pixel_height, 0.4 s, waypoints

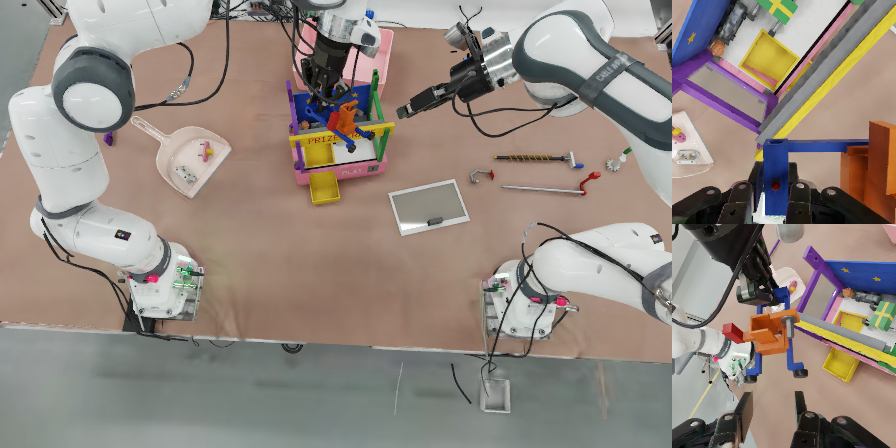R 156 651 475, -75 66 -6, 53 65 55, 36. L -41 724 551, -26 92 -29, 74 0 -67, 20. Camera 1090, 1 95 32, 100 -1 0

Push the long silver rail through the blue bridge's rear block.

R433112428488518508499 L327090355509522490480
